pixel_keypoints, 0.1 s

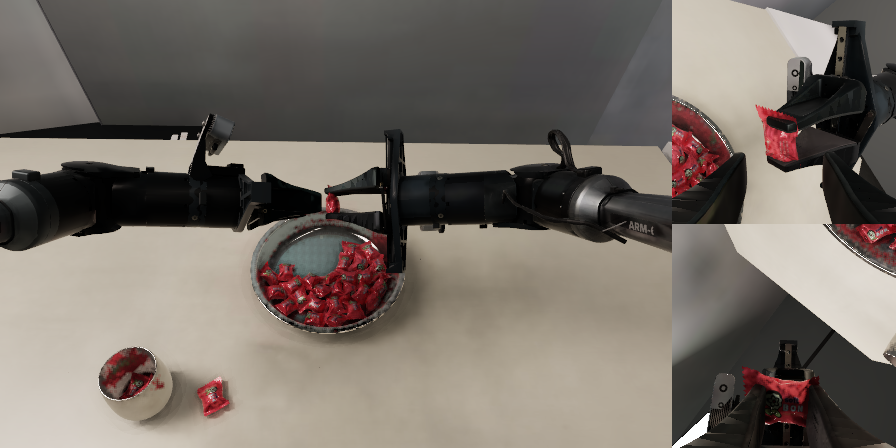R 3 -24 539, -94 3 34, 1 100 -8, 23. L -38 -23 523, 92 3 39, 39 -8 -92, 44. Camera 581, 1 -66 -75

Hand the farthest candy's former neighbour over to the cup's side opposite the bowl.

R603464500502459498502483502 L374460521485464519469474510
